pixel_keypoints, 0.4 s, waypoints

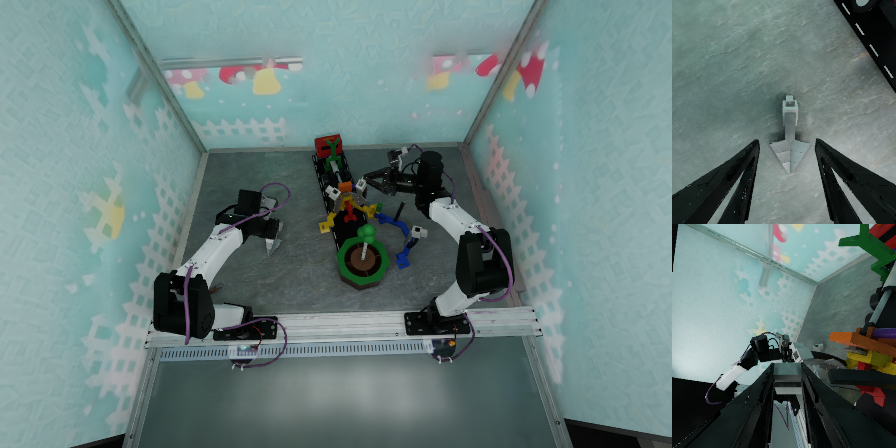R 97 -138 863, -96 -15 22, 20 14 97, 26. L -229 7 974, 14 1 99, 96 24 -14, 56. Camera 953, -1 -48 -88

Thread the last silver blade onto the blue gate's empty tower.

R571439521532431537533434507 L419503501445508500423499502
